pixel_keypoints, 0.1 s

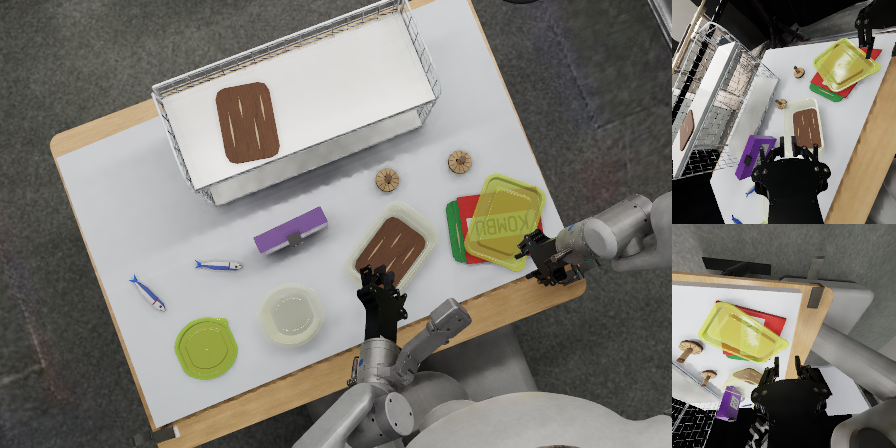R 316 65 1303, -25 23 94, 47 88 -9, 29. L 75 83 1241, 8 -72 69, 68 55 49, 13. Camera 1378, 0 -8 -100

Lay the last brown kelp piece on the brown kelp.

R730536500683537500700580500 L538663487556593499528555486
